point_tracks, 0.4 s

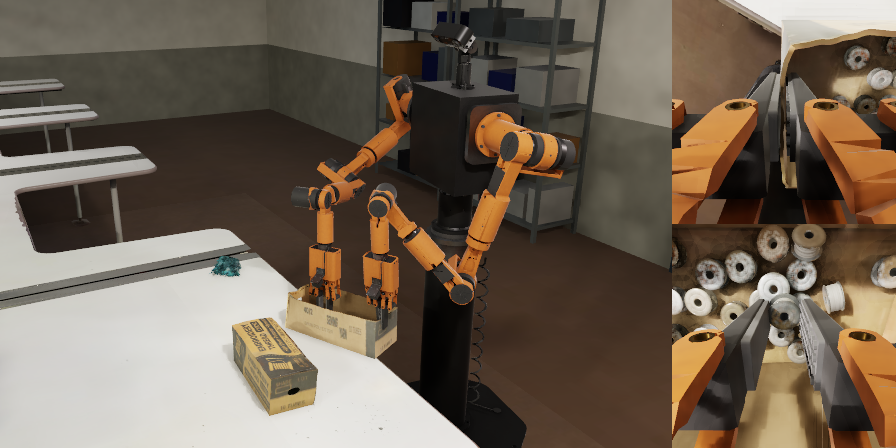R -31 248 1880, -1 96 28, -84 -16 52, 20. L 120 252 1745, 6 90 43, -84 -19 51, 3. Camera 926, 0 -94 -34
0: (324.9, 272.9, 1.846)
1: (330.7, 315.3, 1.869)
2: (318.7, 312.0, 1.890)
10: (381.3, 281.7, 1.694)
11: (378.7, 320.8, 1.751)
12: (386.5, 323.2, 1.740)

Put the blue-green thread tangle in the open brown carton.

0: (320.4, 250.4, 1.844)
1: (334.6, 294.9, 1.856)
2: (306.3, 287.9, 1.901)
10: (381.3, 281.8, 1.694)
11: (379.0, 321.0, 1.751)
12: (386.4, 323.2, 1.740)
